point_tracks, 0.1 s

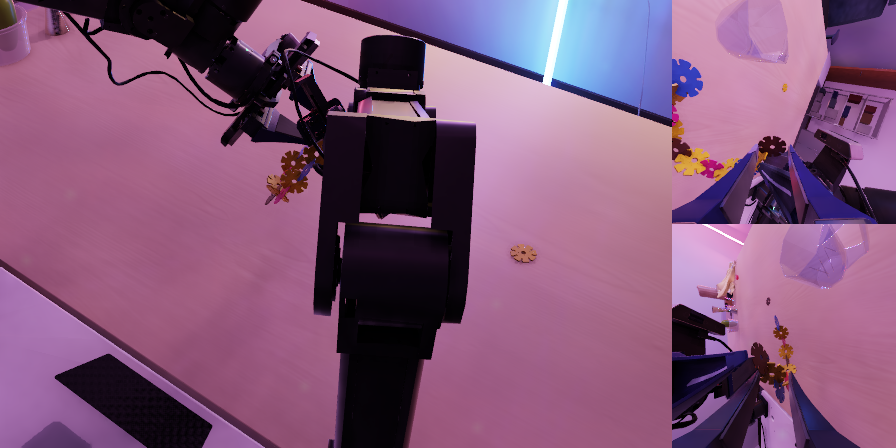R -19 -80 923, -37 -1 93, 50 84 21, 31. L -18 -107 934, 78 54 32, 62 -58 -53, 31. Camera 707, 0 -75 -66
0: (360.9, 145.7, 0.811)
1: (307.9, 134.5, 0.917)
2: (330.4, 173.1, 0.928)
10: (235.6, 69.7, 0.895)
11: (334.1, 117.1, 0.920)
12: (307.2, 145.4, 0.948)

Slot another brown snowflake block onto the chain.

0: (363.6, 137.8, 0.809)
1: (318.8, 135.0, 0.919)
2: (327.7, 150.1, 0.924)
10: (232.9, 79.0, 0.897)
11: (319.5, 140.6, 0.929)
12: (308.5, 151.1, 0.939)
